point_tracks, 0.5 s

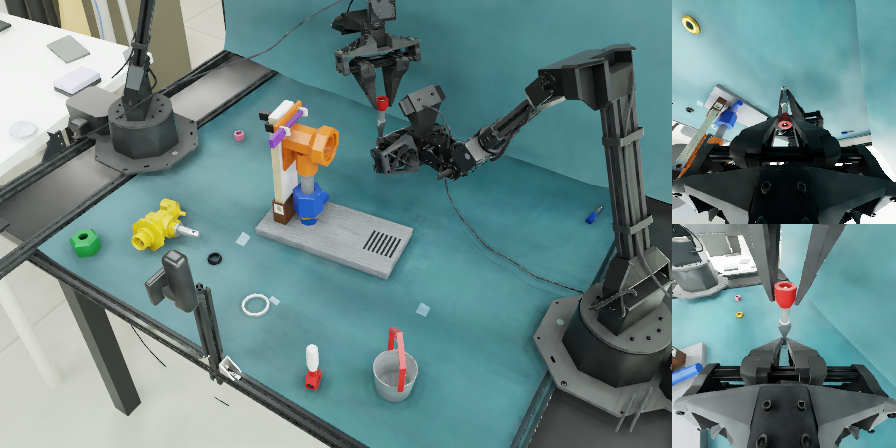R 91 -164 1228, -57 -31 76, 80 -41 43, 6. L 84 -232 1182, 11 89 44, 93 -25 27, 22. Camera 796, 0 -73 -69
0: (425.5, 153.2, 1.137)
1: (378.2, 141.2, 1.223)
2: (388.5, 136.6, 1.234)
10: (376.1, 32.4, 1.130)
11: (391.8, 96.5, 1.188)
12: (371.3, 100.9, 1.177)

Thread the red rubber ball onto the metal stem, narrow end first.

0: (425.2, 148.0, 1.132)
1: (378.7, 134.0, 1.217)
2: (386.8, 130.4, 1.226)
10: (376.7, 45.4, 1.146)
11: (386.0, 109.3, 1.201)
12: (376.3, 111.4, 1.196)
